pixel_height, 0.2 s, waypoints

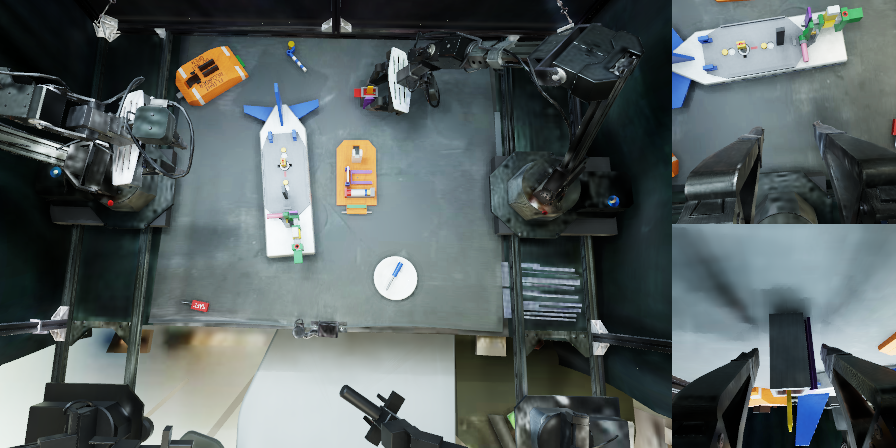R 82 934 486, -56 83 0, -1 -1 -100, 48. L -278 694 244, 51 86 -3, -4 -1 -100, 39. Camera 963, 0 98 18, 100 0 0

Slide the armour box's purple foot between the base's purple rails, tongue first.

R369097029500500500501 L185159258502499505501
